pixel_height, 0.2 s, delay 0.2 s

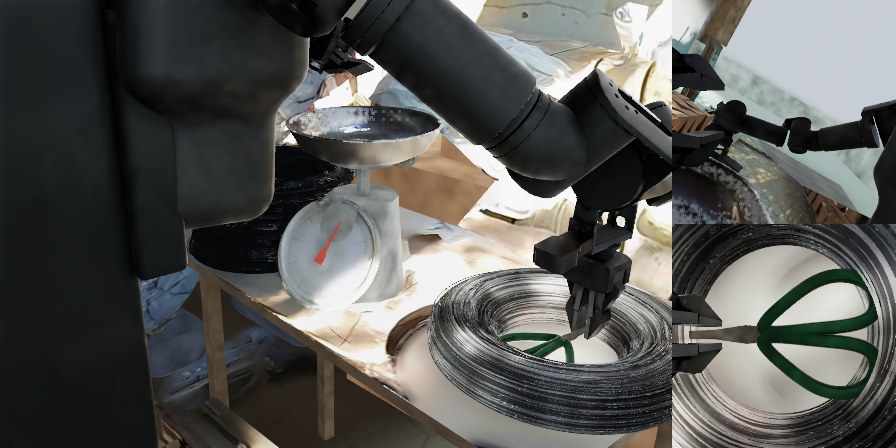R 377 515 881, -1 100 2, -59 -2 81, 16. L 55 136 1100, 61 0 -80, -40 86 -30, 41. Camera 540, 0 37 93, 100 0 0

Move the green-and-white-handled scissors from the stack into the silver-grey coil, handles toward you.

R586333013499499499484 L370051404500500500501
